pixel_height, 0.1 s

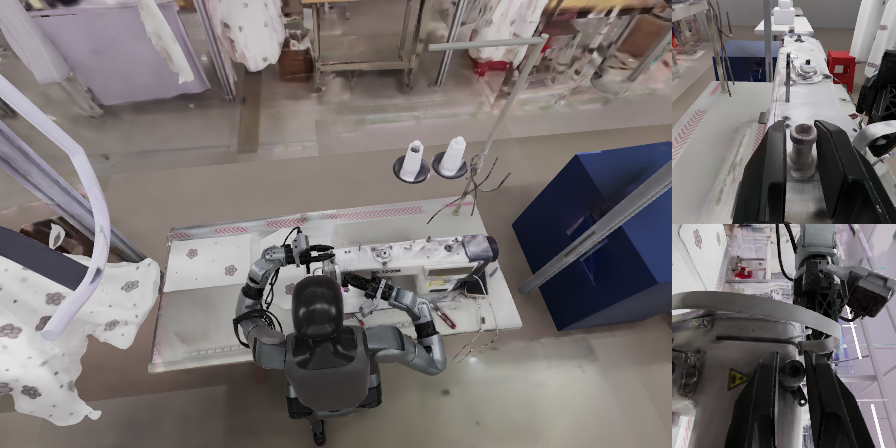R 25 957 397, -93 -2 37, 3 -100 1, 14. L -23 922 463, 99 5 13, 13 0 -99, 17. Camera 1169, -1 85 52, 100 1 0

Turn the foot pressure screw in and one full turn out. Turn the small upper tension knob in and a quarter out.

R347278213494505545493 L331252246500532499494
